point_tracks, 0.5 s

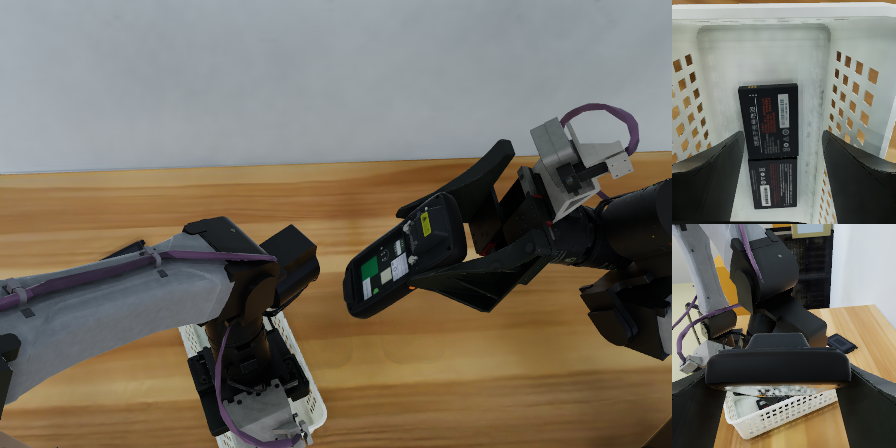R 77 17 508, -97 -11 -24, -6 -79 61, 75. L -107 200 666, 7 80 60, -90 31 -30, 59. Camera 723, 3 -54 -84
0: (532.1, 254.3, 0.537)
1: (426.8, 286.0, 0.479)
2: (411.1, 202.9, 0.537)
10: (229.6, 320.2, 0.594)
11: (217.1, 401.6, 0.654)
12: (278.5, 375.6, 0.678)

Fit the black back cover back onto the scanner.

0: (532.1, 254.2, 0.537)
1: (423.1, 266.2, 0.492)
2: (414.2, 219.2, 0.525)
10: (210.6, 265.8, 0.517)
11: (205.6, 361.4, 0.581)
12: (271.4, 327.6, 0.607)
